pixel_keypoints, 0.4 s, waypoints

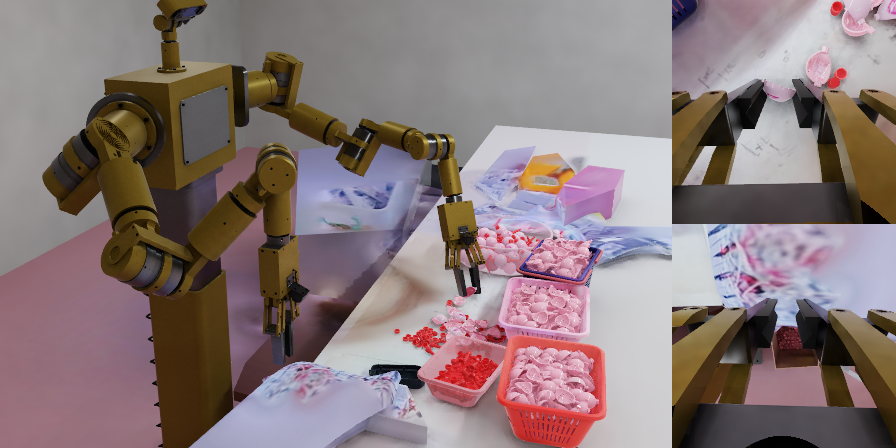R -100 243 1490, 1 94 34, -38 32 -87, 20. L 338 167 1997, 16 98 -7, -93 13 -35, 28. Camera 862, 0 -94 -34

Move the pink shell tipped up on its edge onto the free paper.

R445605500451685498444698502 L623519498624591499639587497
